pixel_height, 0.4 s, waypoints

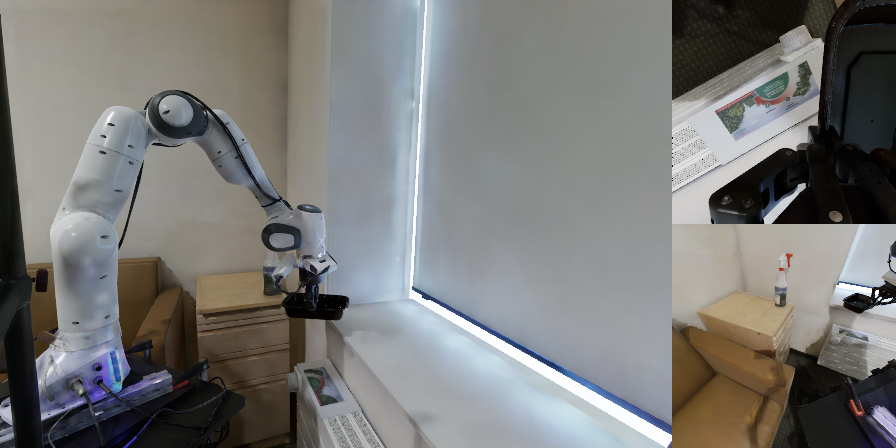R -65 408 1018, 2 97 23, 13 -23 97, 11. Camera 531, 0 12 99, 100 -2 0

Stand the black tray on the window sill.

R358313113499504499489
